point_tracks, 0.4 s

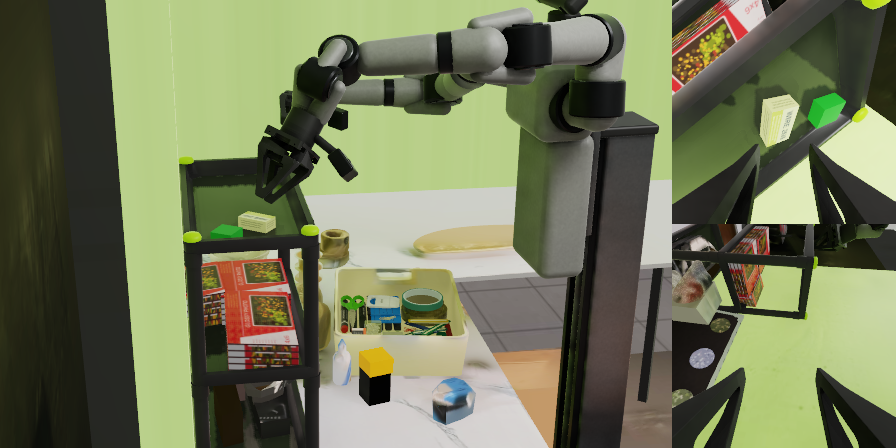R -103 -198 2138, -26 45 -86, 2 -88 -47, 58. L -106 -48 1571, -47 88 -4, -25 -17 -95, 40. Camera 1003, 0 -94 -35
0: (303.1, 109.0, 2.241)
1: (286.7, 146.4, 2.156)
2: (286.6, 111.6, 2.120)
10: (304.1, 124.0, 1.575)
11: (260.8, 188.8, 1.542)
12: (273.0, 196.8, 1.599)

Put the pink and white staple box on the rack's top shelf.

0: (303.1, 109.1, 2.241)
1: (286.7, 146.7, 2.156)
2: (286.6, 111.6, 2.120)
10: (335.8, 96.1, 1.604)
11: (295.0, 161.0, 1.571)
12: (306.9, 168.2, 1.639)
